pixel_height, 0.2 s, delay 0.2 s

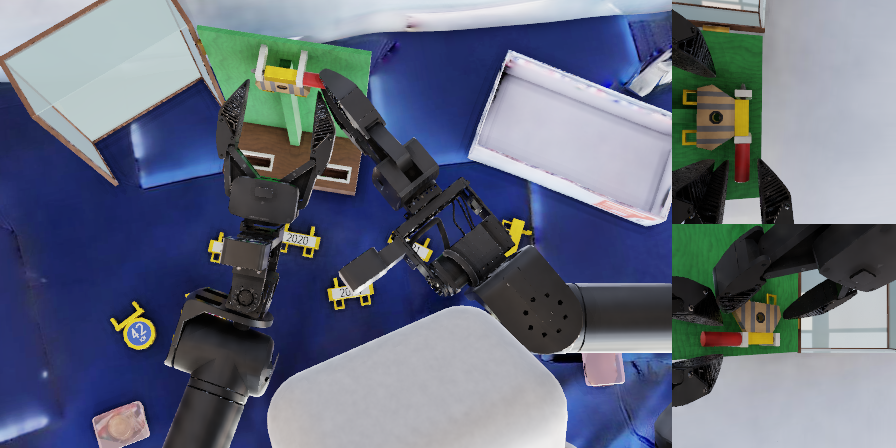R -9 811 318, -62 0 79, -1 -100 0, 29. L -62 844 329, 16 -31 94, 98 0 -17, 81. Camera 1132, 0 98 19, 100 0 0

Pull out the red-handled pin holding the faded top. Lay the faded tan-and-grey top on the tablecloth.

R327084321499500500474 L284085289500500500473
